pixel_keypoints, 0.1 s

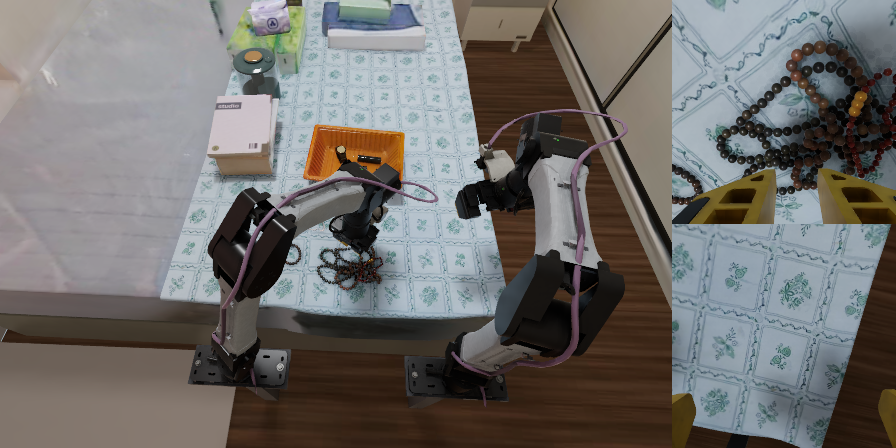R 321 -37 778, -7 26 96, 98 -17 12, 94. L 39 50 863, -3 49 87, 80 53 -27, 21. Camera 843, 0 -52 -85

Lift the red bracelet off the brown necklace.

R680444500624481499675468500 L537497497540548490525526499
